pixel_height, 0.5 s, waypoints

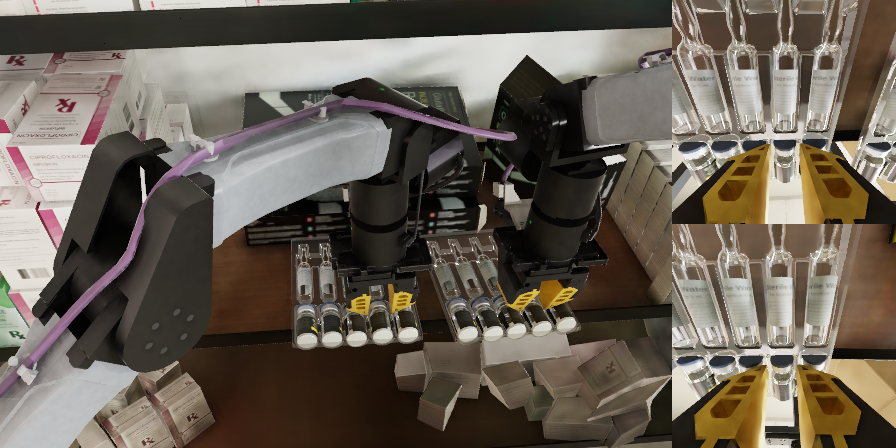R 226 526 403, 0 100 -9, 99 1 12, 23. L 49 527 399, 4 100 -8, 100 -4 9, 23. Camera 569, 0 71 71, 100 0 0

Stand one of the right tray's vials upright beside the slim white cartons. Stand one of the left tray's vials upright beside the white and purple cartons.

R531300039500500500489 L379302043500500500489
